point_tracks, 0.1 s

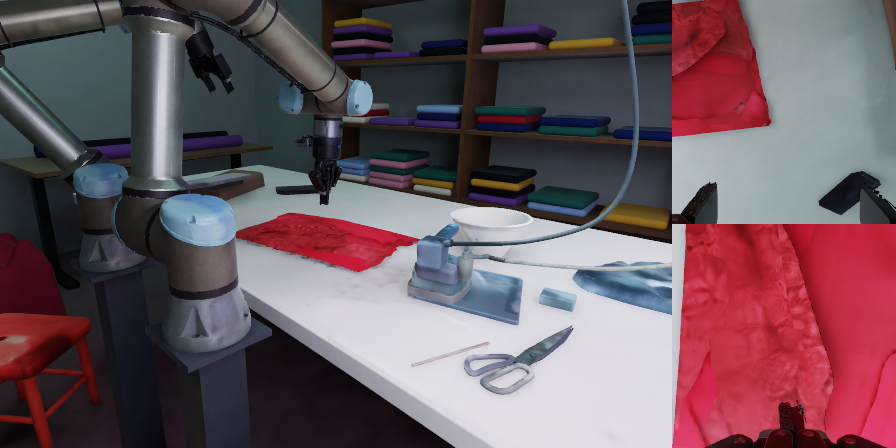R -31 -68 1198, -5 95 31, 53 -24 81, 1. L -333 -388 1276, 31 74 59, -73 -21 65, 88. Camera 411, 0 -96 -29
0: (326.5, 155.7, 1.162)
1: (322.7, 200.1, 1.190)
2: (326.9, 198.7, 1.207)
10: (201.6, 51.1, 1.205)
11: (211.8, 91.0, 1.311)
12: (232.5, 91.5, 1.241)

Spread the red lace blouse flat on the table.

0: (329.5, 175.8, 1.194)
1: (327.4, 218.8, 1.221)
2: (331.5, 217.2, 1.237)
